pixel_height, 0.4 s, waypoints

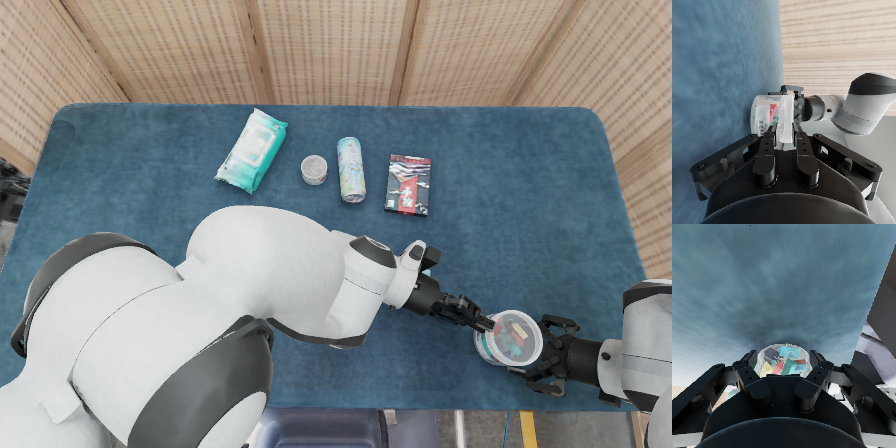R 364 826 75, -59 77 25, -41 -2 -91, 81. L 277 769 113, 90 19 -40, 18 -98 -6, 21. Camera 848, 1 93 38, 100 -1 0

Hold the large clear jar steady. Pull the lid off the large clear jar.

R520347018500500498490 L482323075501499498479
